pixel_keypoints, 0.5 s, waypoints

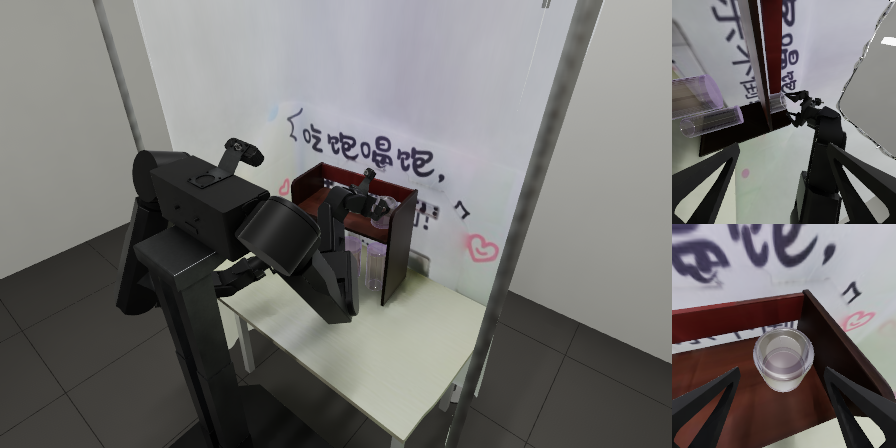R 129 -64 1304, 66 6 75, 66 42 -62, 94. L -154 70 1306, 84 -53 15, -24 -60 -76, 100. Camera 1050, 0 -83 -56

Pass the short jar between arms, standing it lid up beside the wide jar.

R525468526536464521559483527 L421562500447515497460548503
